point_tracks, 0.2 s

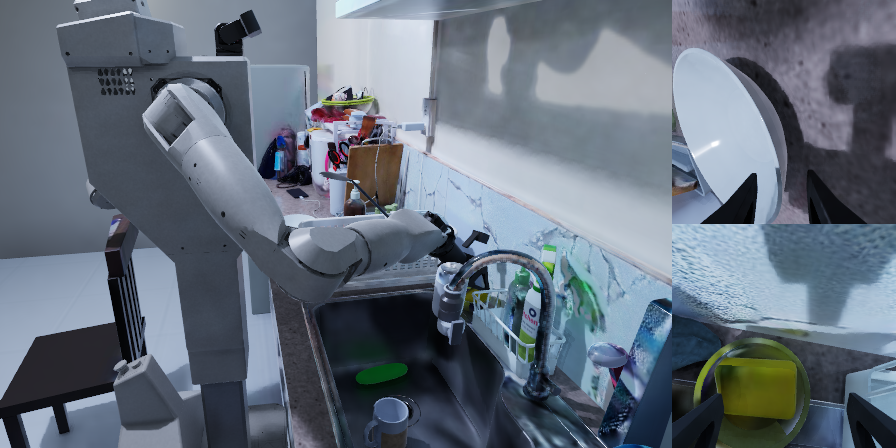R 359 155 1159, 65 67 35, 33 17 -93, 75. L -228 -18 1701, 65 74 18, -75 58 31, 30. Camera 826, 0 -94 -34
0: (449.5, 254.1, 1.117)
1: (464.6, 279.2, 1.203)
2: (487.4, 290.1, 1.115)
10: (253.8, 195.5, 1.679)
11: (270.9, 223.2, 1.709)
12: (280.3, 215.3, 1.693)

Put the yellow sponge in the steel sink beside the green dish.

0: (451.5, 260.1, 1.134)
1: (465.9, 284.3, 1.221)
2: (488.8, 295.5, 1.133)
10: (254.0, 190.8, 1.663)
11: (272.4, 218.3, 1.693)
12: (282.3, 209.1, 1.673)
